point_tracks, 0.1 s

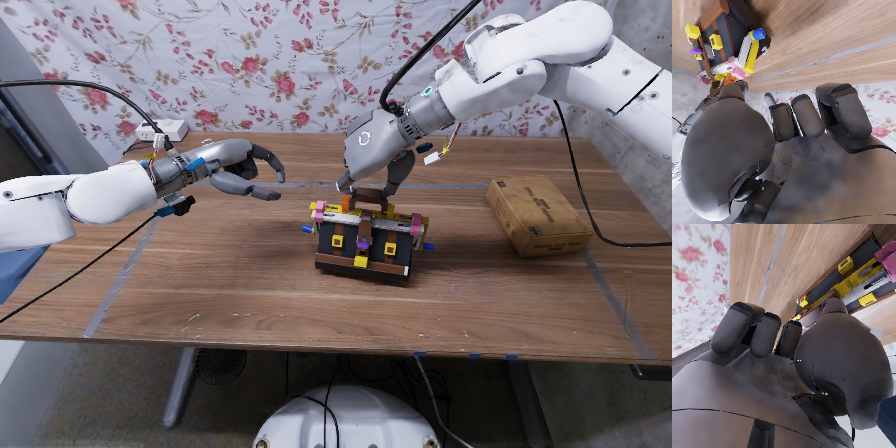R 63 -63 614, 12 33 94, 98 14 -17, 42, tips -43 -136 237, -44 -191 238, -13 -138 139, 5 -143 129, 24 -149 124. L -110 -69 641, 68 51 52, 7 -76 65, 31, tips -57 147 225, -55 186 225, -25 148 130, -6 153 123, 13 163 111. Camera 617, -1 -69 -73
0: (369.4, 154.6, 0.502)
1: (354.2, 187.3, 0.619)
2: (388.4, 191.4, 0.609)
3: (-0.043, -0.136, 0.237)
4: (-0.044, -0.191, 0.238)
5: (-0.013, -0.138, 0.139)
6: (0.005, -0.143, 0.129)
7: (0.024, -0.149, 0.124)
10: (223.1, 147.5, 0.578)
11: (280.0, 178.5, 0.657)
12: (275.0, 197.1, 0.625)
13: (-0.057, 0.147, 0.225)
14: (-0.055, 0.186, 0.225)
15: (-0.025, 0.148, 0.130)
16: (-0.006, 0.153, 0.123)
17: (0.013, 0.163, 0.111)

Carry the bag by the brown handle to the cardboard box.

0: (368.8, 152.0, 0.500)
1: (364.7, 186.3, 0.614)
2: (375.7, 187.7, 0.611)
4: (-0.043, -0.191, 0.238)
5: (-0.013, -0.139, 0.139)
6: (0.005, -0.144, 0.129)
10: (223.1, 147.5, 0.578)
11: (280.2, 178.0, 0.658)
12: (274.9, 197.7, 0.623)
13: (-0.056, 0.148, 0.225)
14: (-0.055, 0.185, 0.225)
